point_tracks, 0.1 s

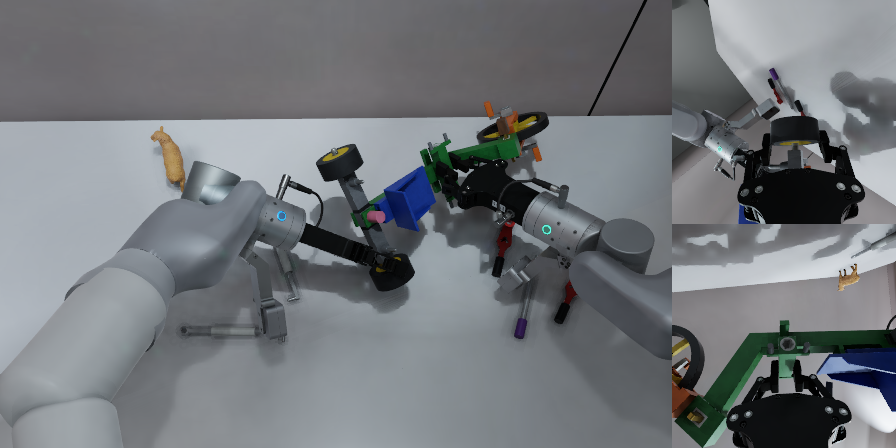R 154 -76 1053, -70 -46 55, -71 51 -49, 17. L 64 52 1033, 85 33 42, -41 -10 91, 55. Camera 1052, 0 -44 -90
0: (525.2, 206.7, 0.987)
1: (459.3, 160.7, 1.062)
2: (441.9, 173.6, 1.044)
10: (305.9, 234.3, 0.982)
11: (371.5, 259.7, 1.067)
12: (398.3, 267.9, 0.999)

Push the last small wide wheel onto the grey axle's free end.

0: (525.2, 206.6, 0.987)
1: (455.3, 163.6, 1.057)
2: (445.8, 170.6, 1.048)
10: (306.4, 235.3, 0.982)
11: (374.2, 260.6, 1.061)
12: (396.9, 267.8, 1.003)
